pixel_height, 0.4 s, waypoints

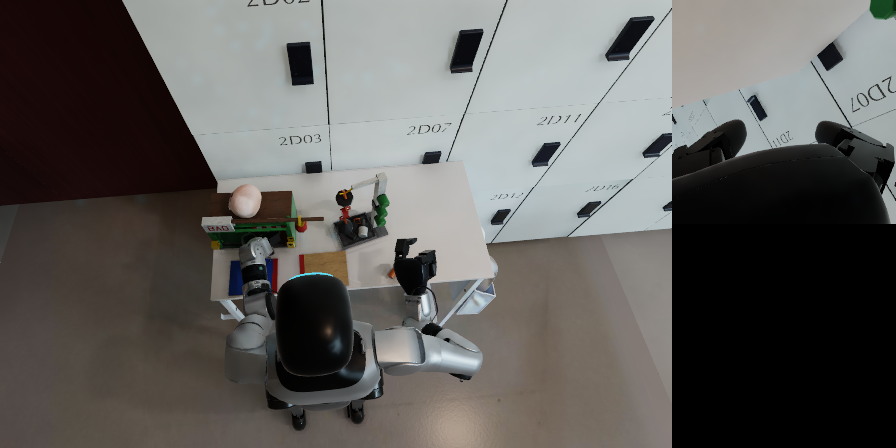R 197 956 415, 47 39 79, -61 -50 61, 57, tips -18 50 129, -19 117 126, -50 44 58. L -207 1043 525, 57 33 75, -74 60 30, 30, tips 10 64 123, 11 102 130, 46 41 54. Camera 1085, -2 89 46, 100 2 0

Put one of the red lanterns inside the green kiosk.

R421250129500500500506t500500500 L276225045501503500470t500500500i500500500
